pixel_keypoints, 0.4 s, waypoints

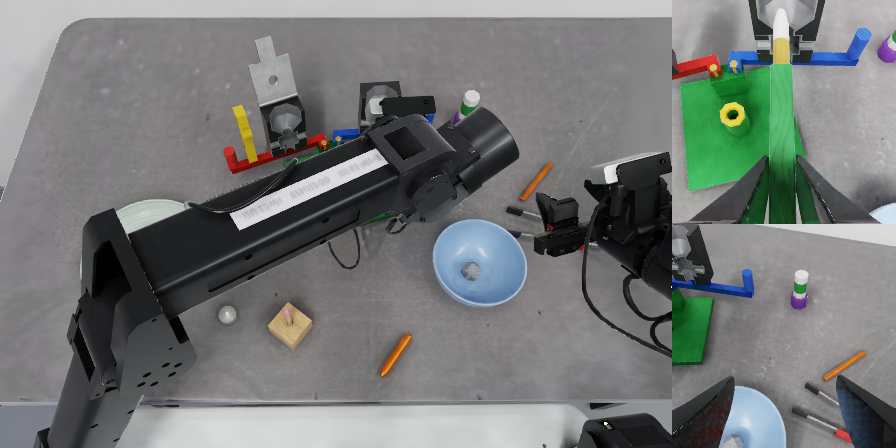R 270 -34 575, -21 -44 87, 96 -24 12, 60. L 72 -69 641, -6 -23 97, 100 -8 4, 14. Camera 713, 0 -46 -89

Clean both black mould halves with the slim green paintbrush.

R807531501697470500761445501 L573412519563399516548400516
